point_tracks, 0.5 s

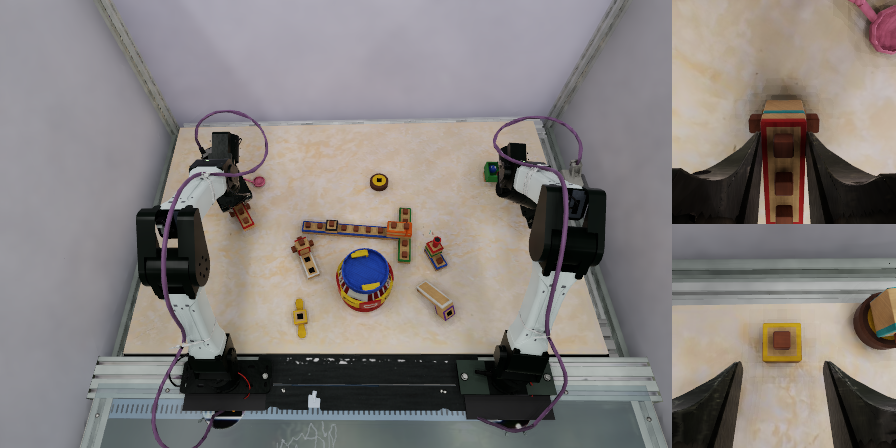R 541 -26 1039, 88 24 41, -1 87 -50, 62. L -264 -56 1080, -19 7 98, 87 -45 21, 31. Camera 959, -4 -50 -87
0: (515.2, 201.6, 0.991)
1: (544.4, 200.5, 1.060)
2: (552.5, 228.0, 1.019)
10: (234.1, 196.7, 0.963)
11: (245.2, 198.7, 1.085)
12: (227.5, 207.2, 1.075)

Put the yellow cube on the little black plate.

0: (515.2, 201.6, 0.991)
1: (544.3, 200.4, 1.060)
2: (552.5, 228.1, 1.019)
10: (250.1, 192.9, 0.952)
11: (276.2, 182.3, 1.059)
12: (262.7, 180.9, 1.066)
